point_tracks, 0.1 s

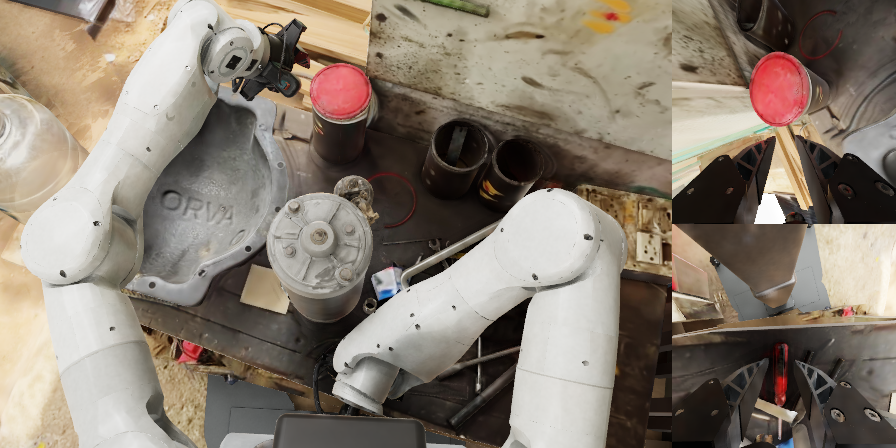R 44 275 999, -1 32 95, -92 -37 12, 33. L -65 -265 960, 41 -6 91, -64 69 33, 24. Camera 1060, 0 -32 -95
0: (364.4, 372.4, 0.886)
1: (374.2, 383.0, 0.996)
2: (347.1, 371.1, 1.003)
10: (261.7, 55.0, 0.850)
11: (290.5, 80.3, 0.967)
12: (306.4, 60.1, 0.952)

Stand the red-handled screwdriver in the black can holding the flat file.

0: (364.4, 372.8, 0.893)
1: (374.2, 383.2, 1.004)
2: (347.5, 371.5, 1.010)
10: (261.5, 55.1, 0.850)
11: (290.1, 80.8, 0.967)
12: (306.6, 59.8, 0.952)
